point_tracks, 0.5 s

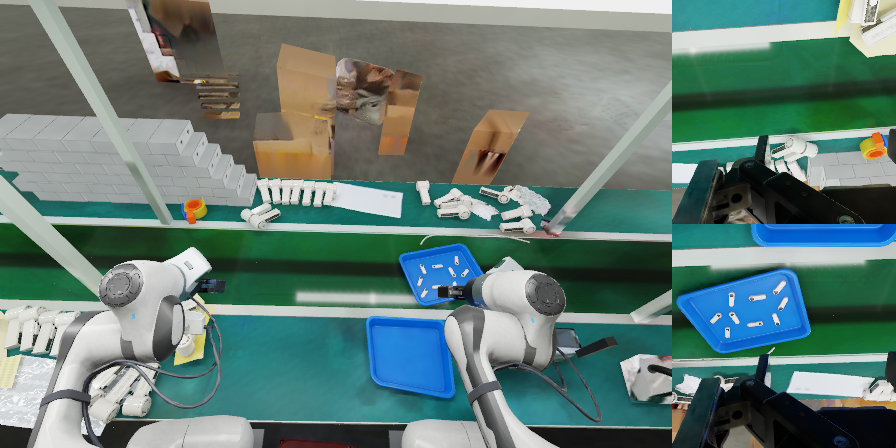R 339 191 845, -3 22 98, -100 -4 -3, 88. L -360 165 823, -5 20 98, -100 -5 -4, 88. Camera 1149, 3 -66 -75
0: (479.8, 293.4, 0.728)
1: (477.7, 293.8, 0.847)
2: (439.1, 292.5, 0.844)
10: (182.9, 285.0, 0.706)
11: (182.2, 284.3, 0.821)
12: (222.8, 285.9, 0.826)

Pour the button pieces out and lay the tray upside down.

0: (485.5, 294.6, 0.727)
1: (483.5, 295.6, 0.844)
2: (444.6, 292.9, 0.844)
10: (206.1, 282.8, 0.733)
11: (203.9, 284.2, 0.849)
12: (241.3, 284.8, 0.852)
